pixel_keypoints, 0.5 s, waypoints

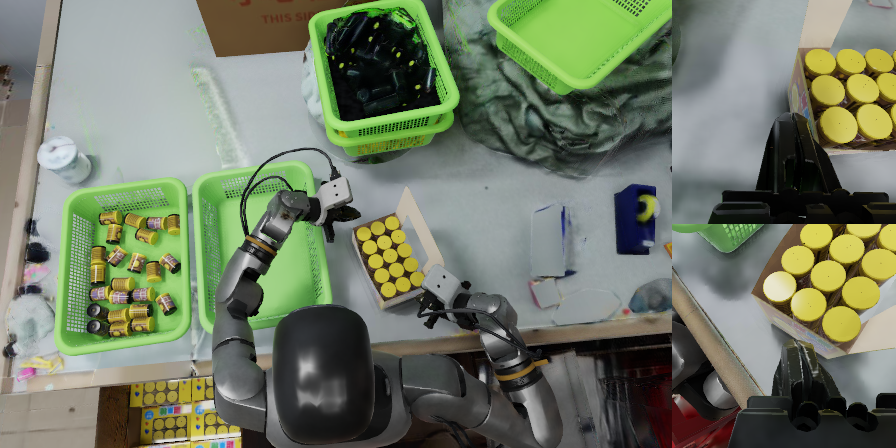R 164 146 914, -56 0 83, 57 -73 39, 0. L 41 -19 984, 81 8 58, 23 87 -44, 0. Camera 1009, -1 -36 -93

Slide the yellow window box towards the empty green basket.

R624610532577600534583589533 L476488501518510514516498514
